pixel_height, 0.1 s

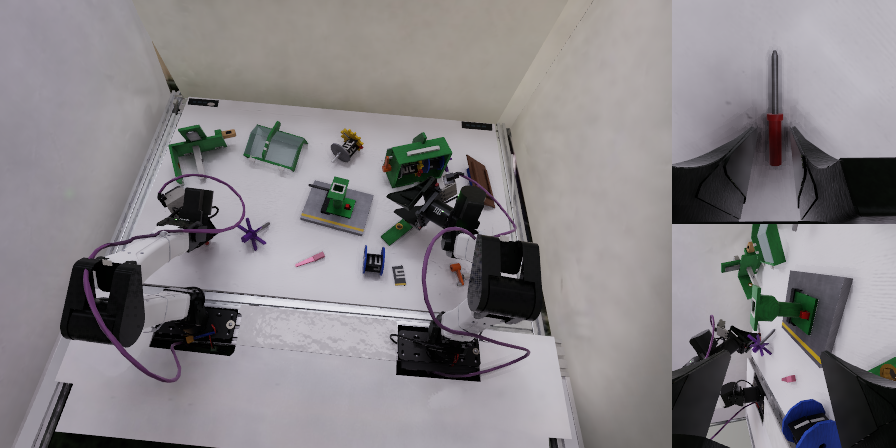R 178 800 488, -68 23 69, 36 93 4, 88. L -369 899 436, -42 76 49, 76 0 65, 34. Camera 922, 2 88 47, 100 -2 0

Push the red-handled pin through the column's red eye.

R397203123500500500500 L200234024500500499500
